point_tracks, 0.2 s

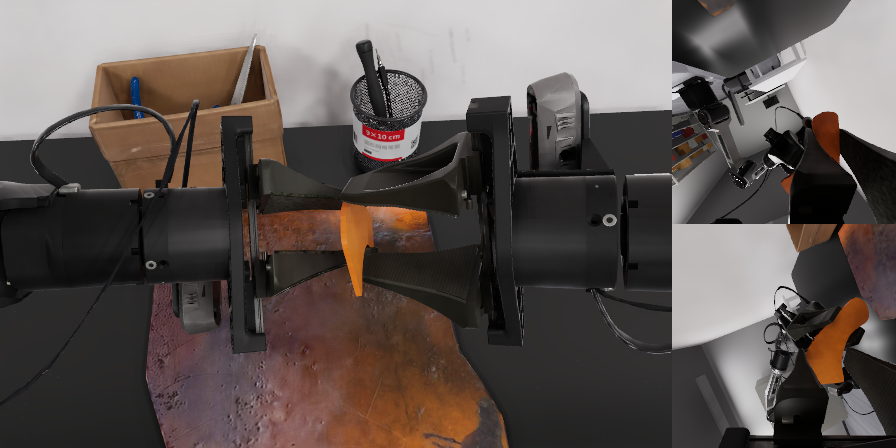R 22 4 357, -93 0 36, 20 84 50, 47. L 10 3 398, 97 -4 22, -8 -98 19, 29. Camera 575, -2 -61 -79
0: (600.0, 231.2, 0.313)
1: (363.3, 179.8, 0.340)
2: (382.7, 276.9, 0.373)
10: (158.3, 236.5, 0.371)
11: (349.0, 191.1, 0.403)
12: (355.8, 266.4, 0.393)

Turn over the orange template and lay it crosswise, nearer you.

0: (600.0, 231.1, 0.313)
1: (364.1, 183.4, 0.341)
2: (382.0, 273.5, 0.372)
10: (158.4, 236.9, 0.371)
11: (350.9, 213.2, 0.400)
12: (353.7, 243.7, 0.396)
